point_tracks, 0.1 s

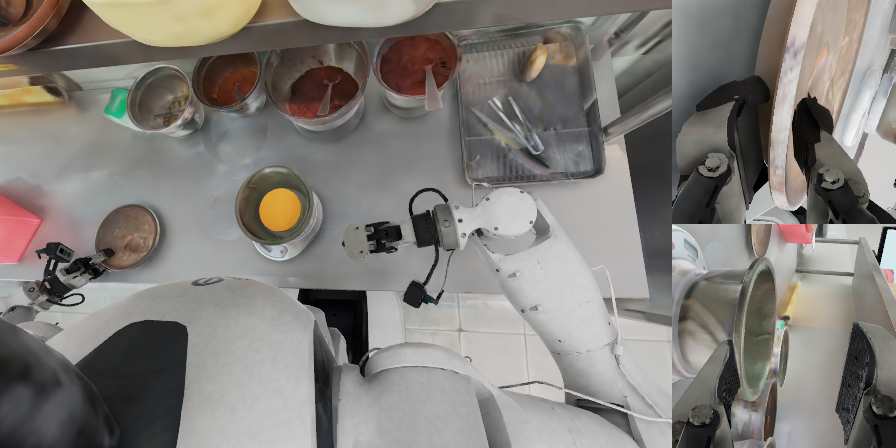R 28 38 499, -94 22 27, -30 -13 -94, 52. L -634 86 778, 67 -57 48, 19 -50 -85, 12. Camera 696, -15 -17 -97
0: (419.0, 231.0, 0.466)
1: (356.1, 246.2, 0.533)
2: (346.0, 243.7, 0.465)
10: (62.4, 283.1, 0.720)
11: (108.3, 252.3, 0.764)
12: (114.0, 256.9, 0.791)

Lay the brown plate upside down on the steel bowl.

0: (419.0, 230.8, 0.466)
1: (356.0, 246.1, 0.533)
2: (346.1, 243.7, 0.465)
10: (62.0, 282.8, 0.719)
11: (108.8, 252.8, 0.768)
12: (112.5, 255.6, 0.785)
